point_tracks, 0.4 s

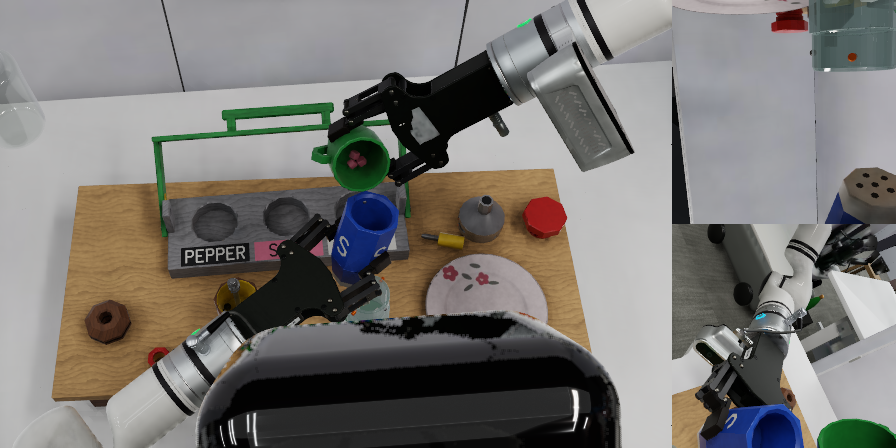R 23 -65 733, -83 41 39, -56 -68 -48, 50. L 21 21 786, 79 -60 12, -59 -69 41, 48. Camera 971, 0 -50 -87
0: (484.4, 85.0, 0.686)
1: (383.3, 177.7, 0.750)
2: (339.7, 120.2, 0.717)
10: (256.0, 325.0, 0.771)
11: (336.6, 221.0, 0.800)
12: (380.4, 272.1, 0.772)

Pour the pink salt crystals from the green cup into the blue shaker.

0: (499.5, 123.6, 0.680)
1: (376.1, 167.8, 0.744)
2: (360.8, 150.4, 0.723)
10: (256.0, 325.1, 0.771)
11: (350.6, 237.4, 0.791)
12: (365.7, 255.0, 0.781)
